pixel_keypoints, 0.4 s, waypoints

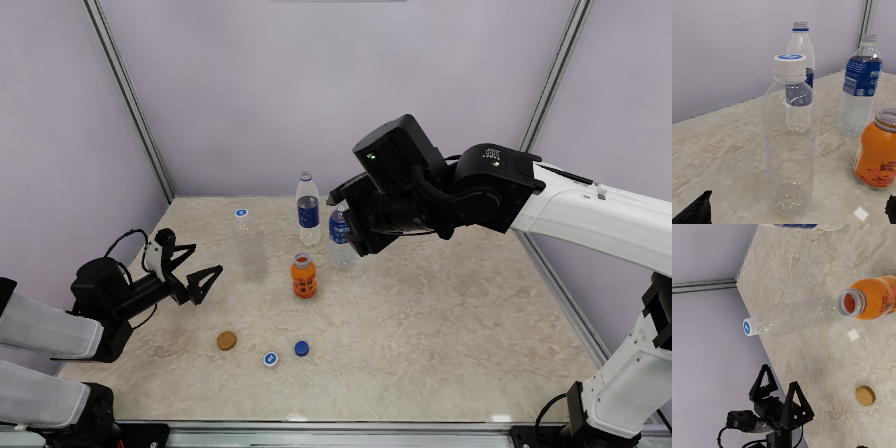R 7 -10 518, -53 6 85, 42 88 20, 60. L -283 76 691, 65 -44 62, 76 42 -49, 93. Camera 652, -1 -76 -65

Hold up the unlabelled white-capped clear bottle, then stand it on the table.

R556478495496457496515519495 L356584630418564616389529617
